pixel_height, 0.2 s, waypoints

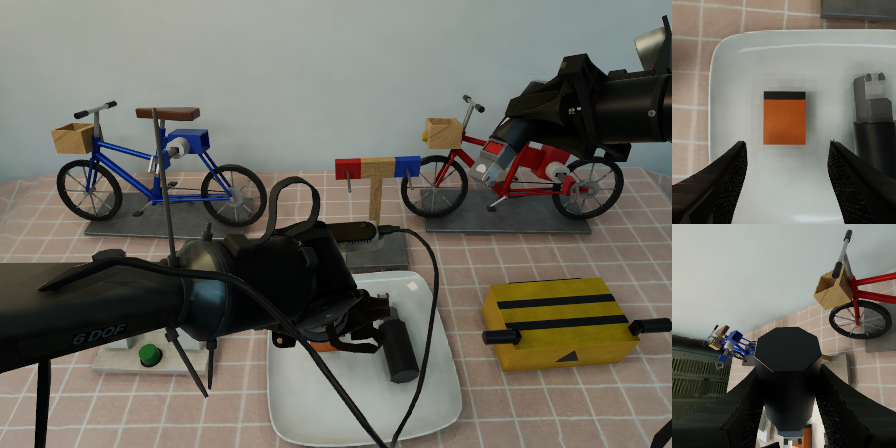R 204 260 411, -62 46 63, 66 75 9, 36. L -24 460 278, -2 93 37, 100 0 7, 57. Camera 541, -2 72 70, 100 2 0

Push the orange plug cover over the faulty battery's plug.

R529117280500500500464 L324327063500500500501
